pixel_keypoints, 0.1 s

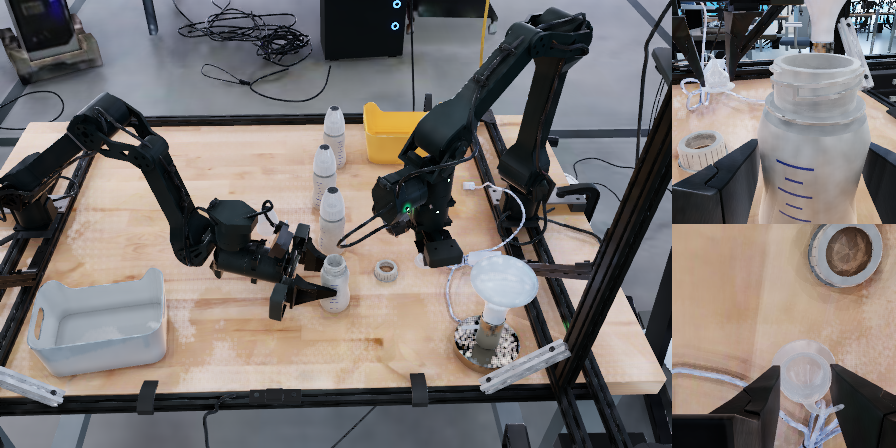R 155 54 1054, 1 74 68, -24 -66 72, 23. L -3 93 1014, 97 22 -8, -21 66 -73, 46. Camera 813, 1 -74 -68

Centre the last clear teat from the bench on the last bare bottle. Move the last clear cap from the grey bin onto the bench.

R584433453581528460575508454 L429560500497591517499577484
